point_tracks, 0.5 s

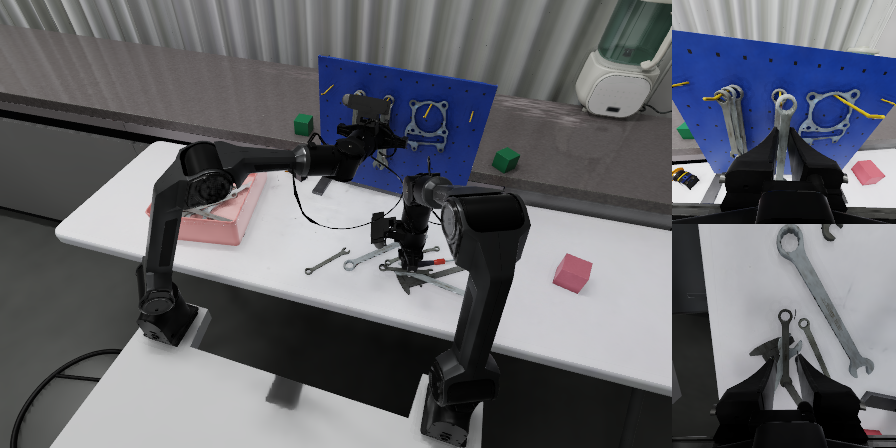R 168 86 912, -1 69 73, 10 -72 68, 25. L 107 -232 892, 41 -52 75, 91 27 -30, 12. Camera 765, 0 -70 -72
0: (414.4, 226.0, 0.824)
1: (406.7, 268.0, 0.896)
2: (406.3, 253.0, 0.927)
10: (363.8, 143.2, 0.802)
11: (388.5, 125.7, 0.887)
12: (375.4, 123.0, 0.897)

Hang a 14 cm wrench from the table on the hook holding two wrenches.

0: (412.3, 235.8, 0.845)
1: (405.3, 276.0, 0.917)
2: (405.0, 261.5, 0.947)
10: (368.9, 140.1, 0.829)
11: (388.2, 121.8, 0.916)
12: (380.2, 120.2, 0.922)
